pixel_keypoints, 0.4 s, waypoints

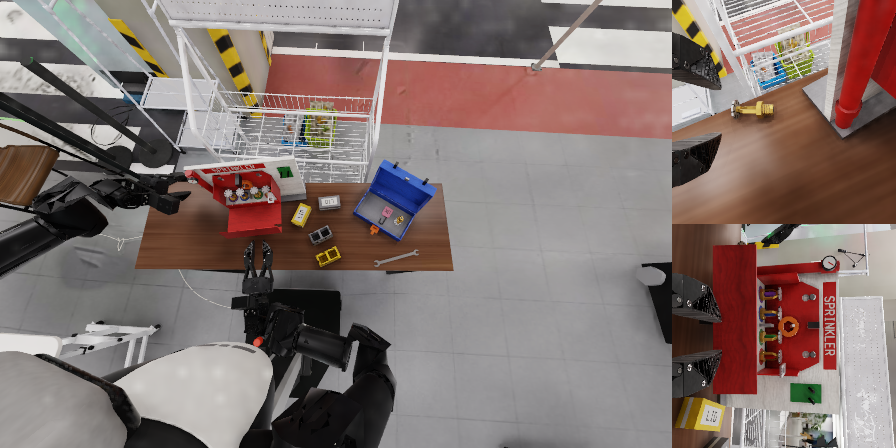R -261 66 710, -11 -94 33, 99 -11 3, 31. L -559 -145 805, 16 -24 96, -40 87 28, 47. Camera 854, 0 -26 -97

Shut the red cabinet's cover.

R421586549416535542427534542 L325447500354458502357430498
